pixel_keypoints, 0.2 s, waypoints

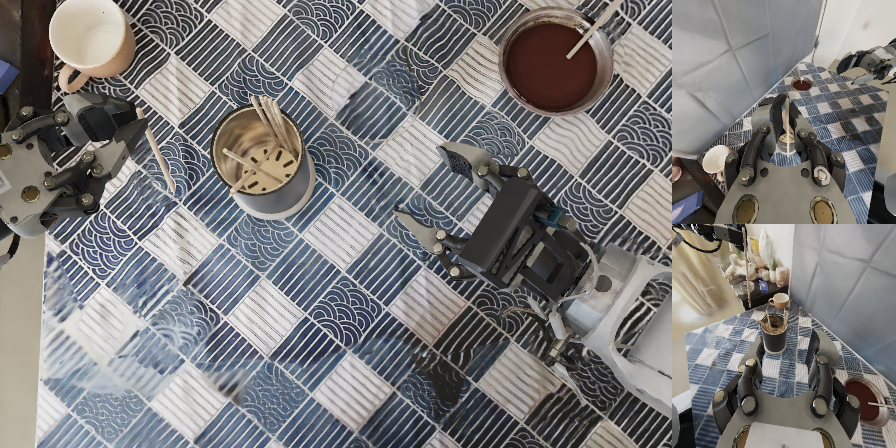R 75 -35 543, -79 -53 30, 56 -83 1, 60. L -160 -79 494, 81 -54 24, 58 80 -15, 3. Camera 866, -2 -11 -99

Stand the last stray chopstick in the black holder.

R710554500560498499612383500 L169397507322309503311281503
